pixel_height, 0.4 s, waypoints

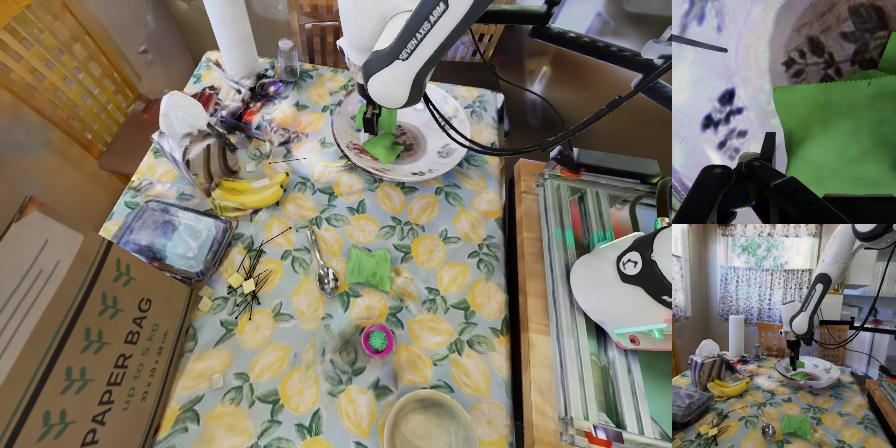R 107 576 586, 20 97 17, -25 22 -94, 80. Camera 638, 0 89 45, 100 -1 0

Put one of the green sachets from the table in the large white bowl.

R377121035502497501465
